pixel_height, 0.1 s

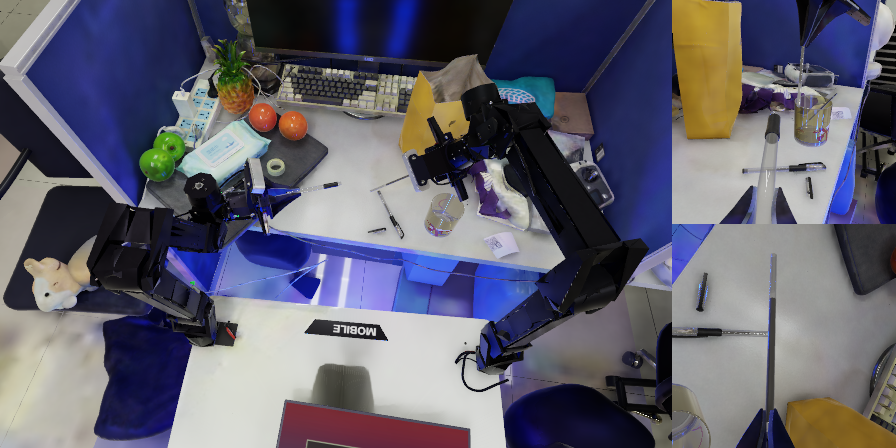R 187 671 489, -48 84 25, -39 -46 80, 1. L -80 717 461, 97 0 24, 24 -2 -97, 8. Camera 894, 1 88 47, 100 -1 0

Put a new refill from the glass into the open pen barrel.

R414169220497508518499 L294193177500500500492
